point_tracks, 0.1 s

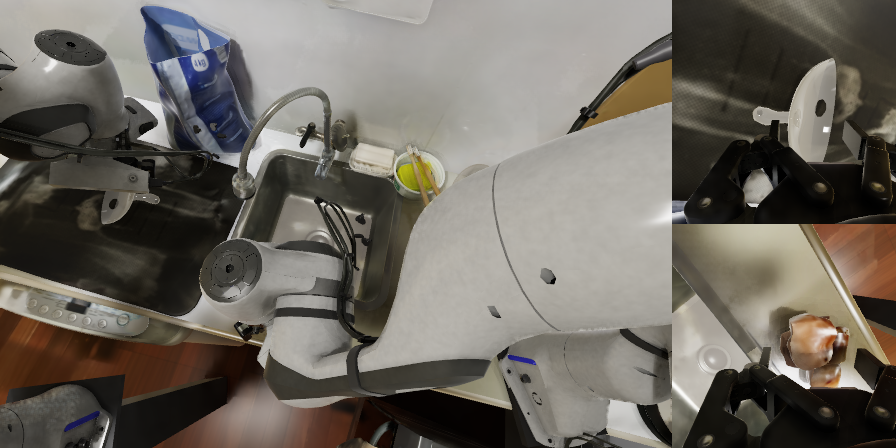R -118 184 634, -2 40 92, -76 59 -27, 89. L -469 -80 667, -39 42 82, -91 -4 -41, 70. Camera 885, 6 -39 -92
0: (269.1, 303.4, 0.524)
1: (300.2, 295.7, 0.649)
2: (257.5, 330.6, 0.619)
10: (109.4, 153.6, 0.569)
11: (95.7, 185.2, 0.648)
12: (145.3, 189.0, 0.686)

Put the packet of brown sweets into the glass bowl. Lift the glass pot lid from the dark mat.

0: (267.7, 304.5, 0.537)
1: (297.5, 295.9, 0.662)
2: (255.4, 329.9, 0.632)
10: (109.5, 153.6, 0.569)
11: (95.8, 185.2, 0.649)
12: (145.2, 189.0, 0.686)
